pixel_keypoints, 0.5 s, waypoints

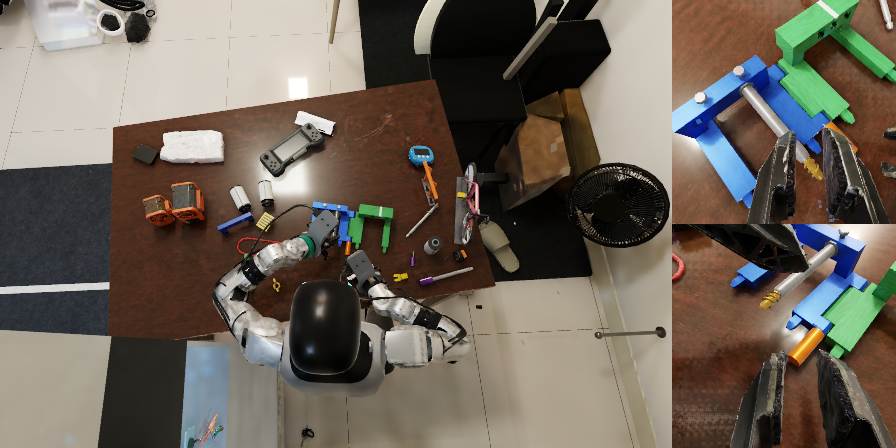R 45 95 1045, -45 -58 68, 86 -48 15, 19. L -4 30 1037, 63 -24 74, 59 76 -26, 20. Camera 1078, -1 -31 -95

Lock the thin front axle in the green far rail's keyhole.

R538595485520547494537543493 L469534500504526499493506501
